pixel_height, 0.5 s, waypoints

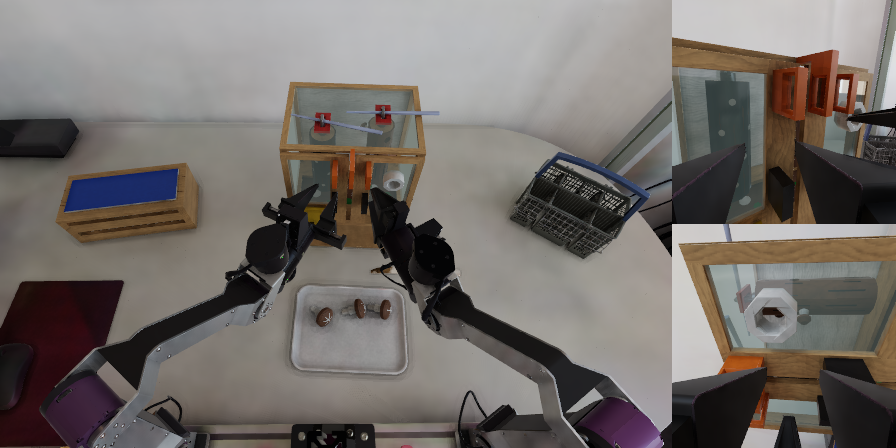R 79 565 402, -39 0 92, 0 100 0, 44. L -17 562 413, 45 -1 89, 89 -1 -45, 44. Camera 848, 1 85 52, 100 -1 0

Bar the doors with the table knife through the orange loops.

R393219243470506494526 L294200276488490508543
